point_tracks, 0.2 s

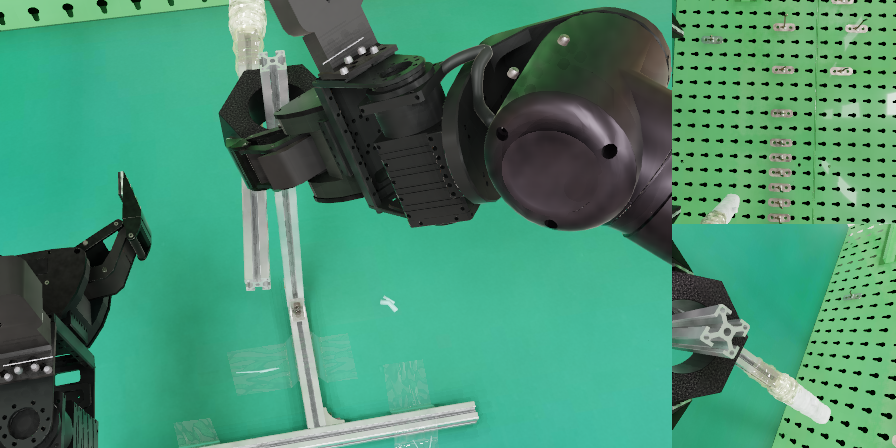R -45 -82 655, -48 -17 86, 78 -53 33, 85. L -235 -36 643, -19 -87 45, 98 -18 8, 112. Camera 847, 0 -53 -85
0: (354.7, 136.9, 0.552)
1: (230.0, 157.0, 0.638)
2: (332.1, 95.3, 0.672)
10: (52.0, 315.5, 0.588)
11: (129.1, 166.0, 0.648)
12: (-34.6, 193.7, 0.637)

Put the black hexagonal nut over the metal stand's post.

0: (354.7, 148.9, 0.562)
1: (249.2, 158.0, 0.653)
2: (317.4, 116.4, 0.677)
